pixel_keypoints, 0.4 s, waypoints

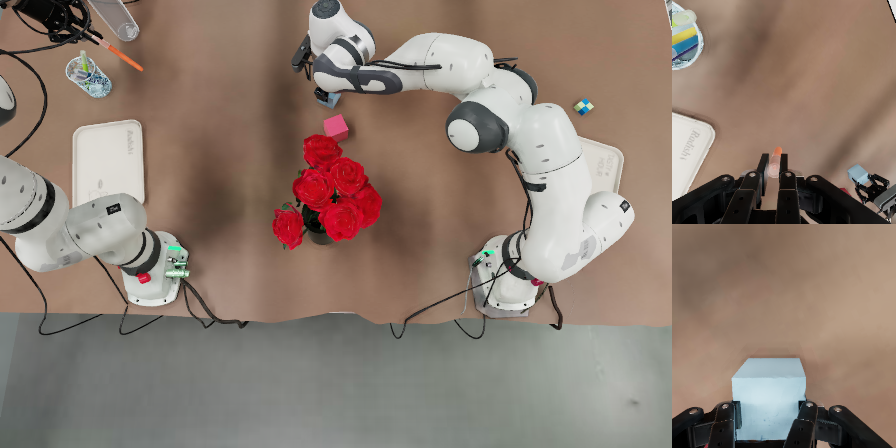R -24 -434 1218, 0 23 97, 44 -88 20, 50. L -648 -503 991, 44 15 88, 69 -68 -23, 15. Camera 1122, 0 -23 -97

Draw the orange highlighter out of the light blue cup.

R492269500485323497500284504 L234185500285221500282231497
